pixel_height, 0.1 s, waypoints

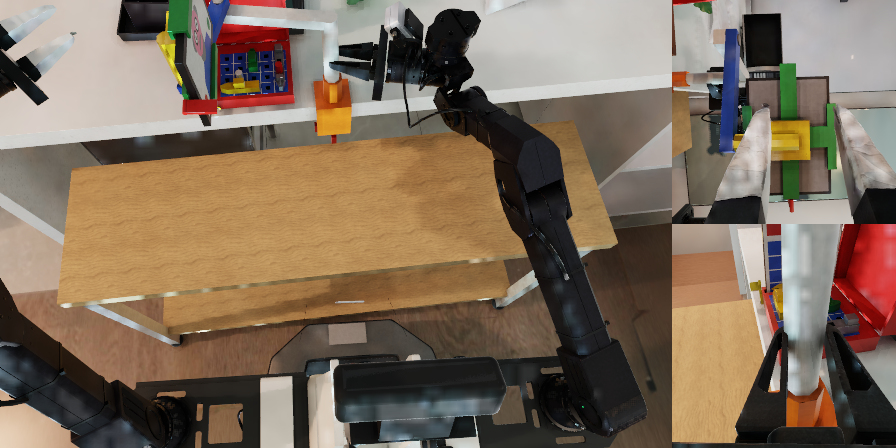R 3 600 535, -99 0 11, 11 0 99, 24. L -335 435 434, 73 -2 69, -1 -100 -2, 37. Camera 705, 0 93 38, 100 0 0

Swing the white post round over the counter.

R337059105500500500476 L054030269500498500501
